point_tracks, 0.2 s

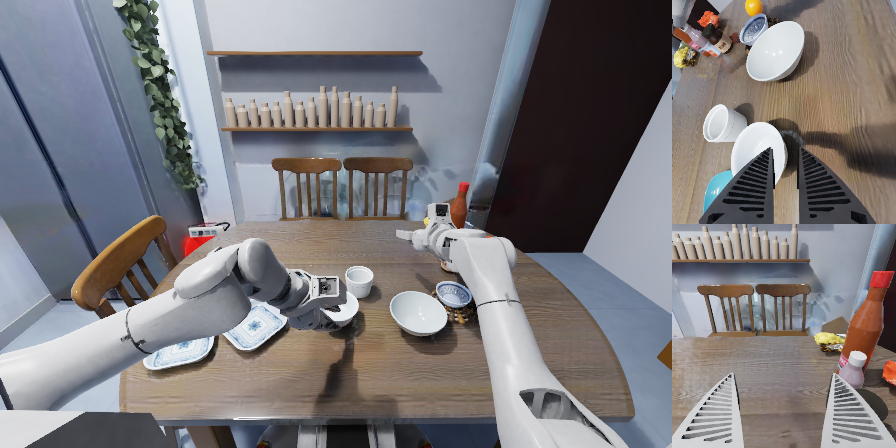R 265 30 876, 1 -6 100, 100 2 -1, 119. L -2 228 658, 41 50 76, 1 83 -55, 31. Base. Camera 592, 0 -88 -47
0: (430.3, 237.4, 0.756)
1: (396.4, 233.0, 0.877)
2: (439.6, 233.7, 0.875)
10: (311.6, 304.5, 0.566)
11: (335.3, 329.1, 0.643)
12: (335.1, 307.4, 0.672)
base: (0.000, 0.000, 0.000)

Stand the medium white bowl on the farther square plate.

10: (313.1, 304.0, 0.566)
11: (336.7, 328.9, 0.643)
12: (336.4, 306.8, 0.672)
